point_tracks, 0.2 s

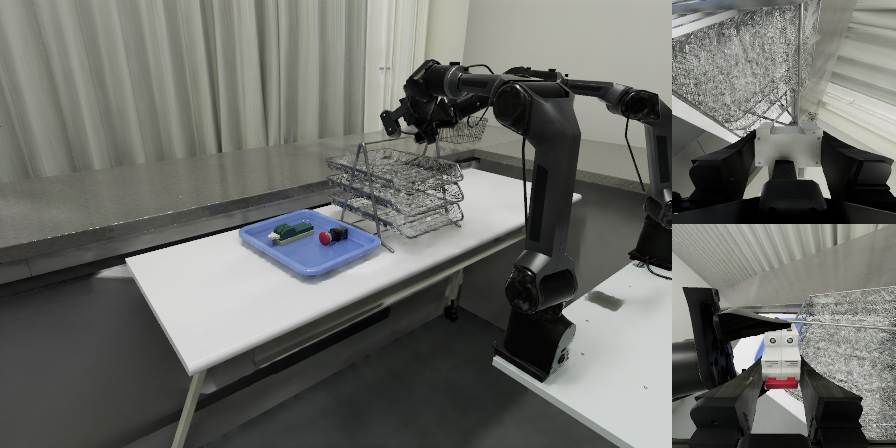R 229 -254 991, -87 38 31, 37 10 92, 37. L 203 -247 997, 10 20 98, -32 -92 22, 74. Camera 472, 0 -92 -39
0: (473.6, 100.3, 0.954)
1: (425.2, 119.4, 0.965)
2: (428.8, 126.9, 1.017)
10: (421.0, 103.2, 0.880)
11: (409.2, 110.7, 1.008)
12: (422.9, 142.9, 0.987)

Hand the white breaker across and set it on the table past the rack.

0: (473.9, 100.0, 0.955)
1: (425.9, 119.8, 0.973)
2: (428.3, 125.2, 1.010)
10: (421.0, 103.7, 0.881)
11: (407.4, 107.1, 1.011)
12: (424.7, 147.5, 0.985)
